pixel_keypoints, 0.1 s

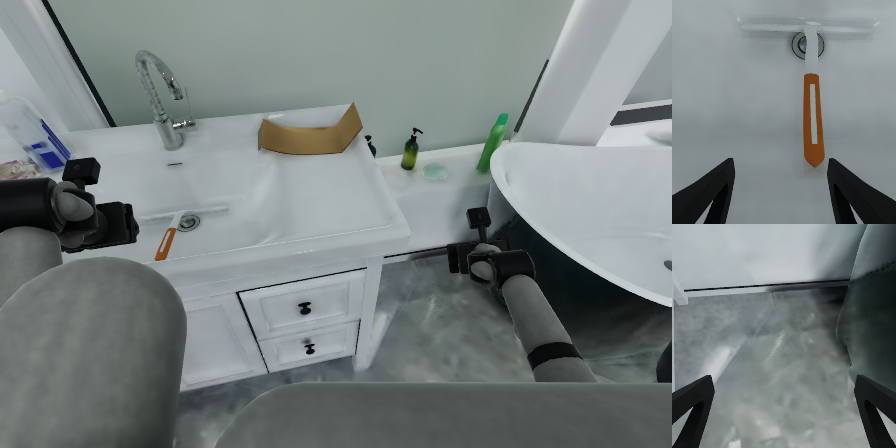R 333 69 815, 11 -4 99, 98 -13 -12, 89. L -400 13 606, -15 11 98, 97 -17 17, 59. Base. Camera 490, 0 -69 -72

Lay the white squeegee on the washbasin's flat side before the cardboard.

R651553500612546500657538500 L243500500307505501258516499 B510497494
